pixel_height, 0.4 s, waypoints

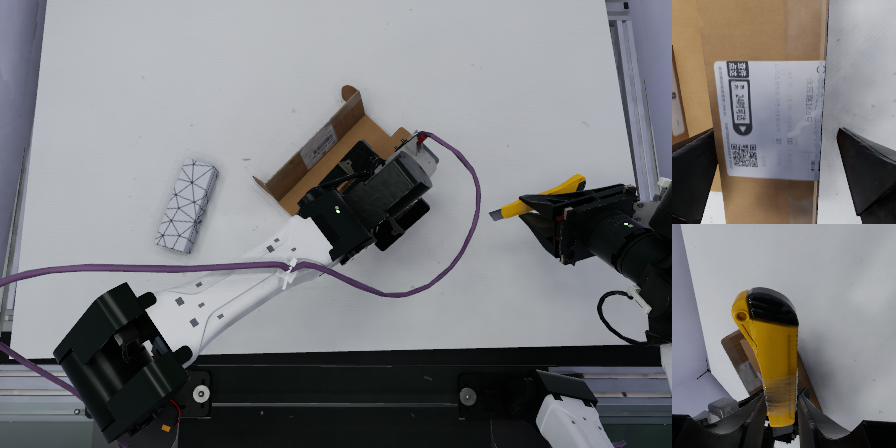R 273 582 136, -19 76 62, 21 65 -73, 22. L 50 696 176, 27 81 52, 72 19 -67, 92. Camera 749, 0 98 19, 100 0 0

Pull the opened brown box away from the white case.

R514205171499494500495 L350199119499498500501
